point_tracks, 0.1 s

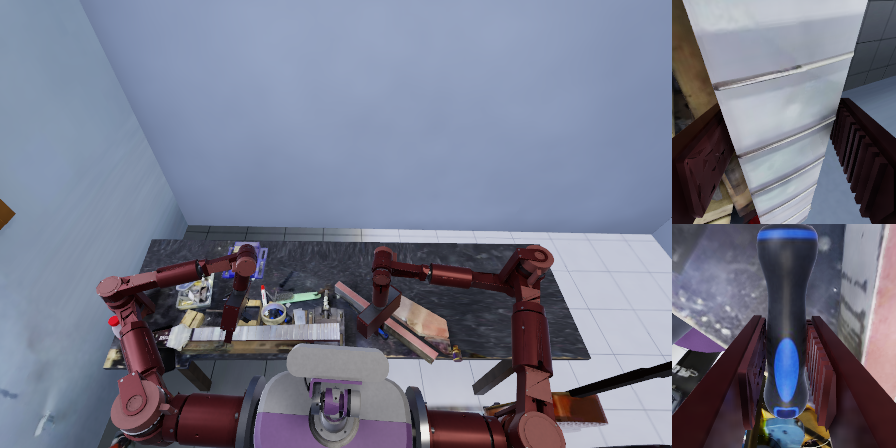R 143 358 1103, 6 71 70, 72 -51 46, 18. L -342 356 1054, -26 91 31, 3 33 -94, 44. Camera 1126, 2 -66 -75
0: (379.3, 310.9, 1.019)
1: (374.3, 333.2, 1.094)
2: (381.7, 325.7, 1.112)
10: (236.9, 302.8, 1.017)
11: (227.8, 340.4, 1.024)
12: (233.3, 327.6, 1.084)

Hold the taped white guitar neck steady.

0: (378.8, 312.8, 1.029)
1: (375.2, 333.5, 1.107)
2: (379.9, 328.7, 1.119)
10: (236.9, 302.7, 1.017)
11: (228.2, 339.4, 1.028)
12: (233.0, 328.3, 1.081)
